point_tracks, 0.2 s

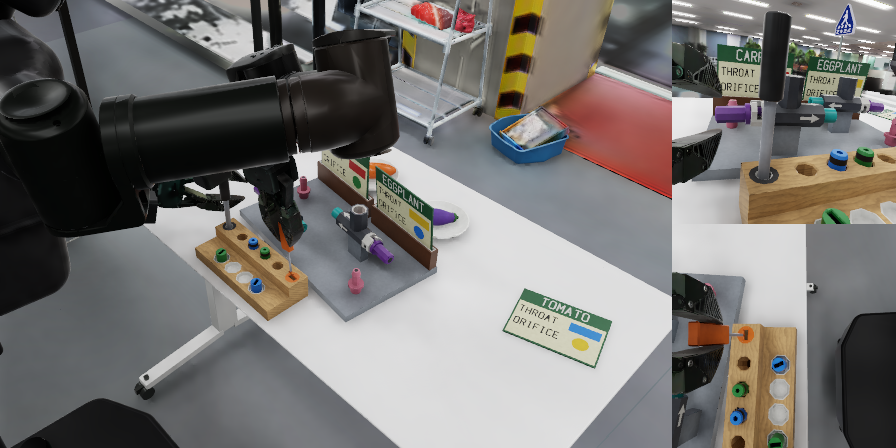R -85 25 1159, 15 81 57, -67 -34 66, 22. L -189 -71 1344, 93 5 36, -23 86 45, 35. Camera 890, 1 -77 -64
0: (272.4, 179.3, 1.091)
1: (294.3, 242.6, 1.145)
2: (279.2, 234.0, 1.173)
10: (180.3, 184.1, 1.301)
11: (239.1, 200.8, 1.356)
12: (243.6, 176.2, 1.331)

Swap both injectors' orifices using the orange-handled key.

0: (272.1, 155.7, 1.093)
1: (289.0, 217.6, 1.156)
2: (282.8, 213.0, 1.170)
10: (180.4, 184.0, 1.301)
11: (239.2, 201.0, 1.357)
12: (243.7, 175.9, 1.331)
